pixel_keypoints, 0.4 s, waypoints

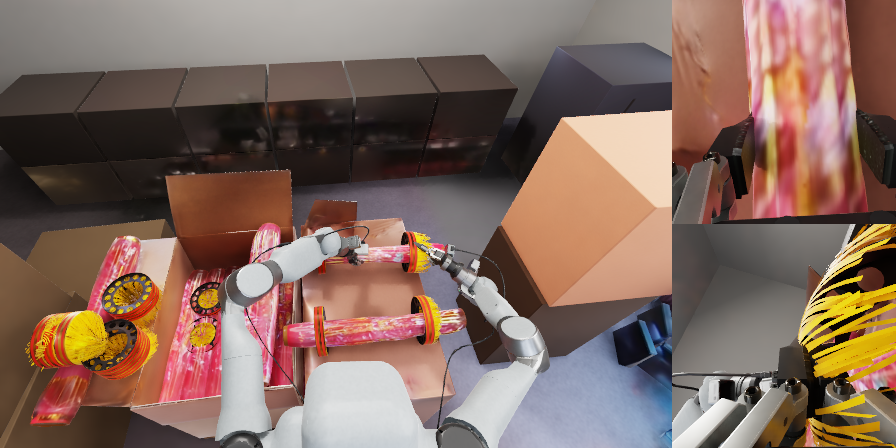R 306 76 1232, -82 -54 21, -1 38 93, 3. L 109 130 1318, 45 23 86, 5 96 -28, 52. Camera 1901, 1 -65 -76

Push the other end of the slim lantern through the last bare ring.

R605558508579529494576536522 L514543507527567504525533509
